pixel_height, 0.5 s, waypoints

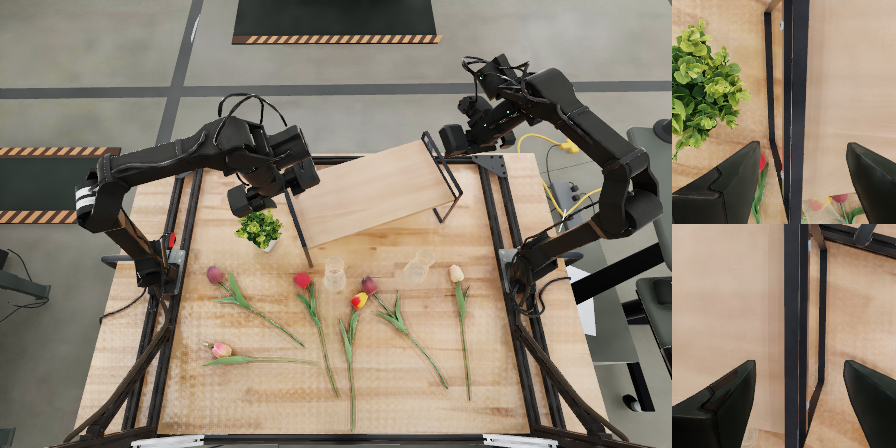R 284 698 498, -35 93 9, 90 30 32, 46. L -115 691 370, 19 98 11, 92 -22 33, 47. Camera 917, 0 91 41, 100 0 0

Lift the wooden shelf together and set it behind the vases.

R447158192500500500491 L289206193500500500491
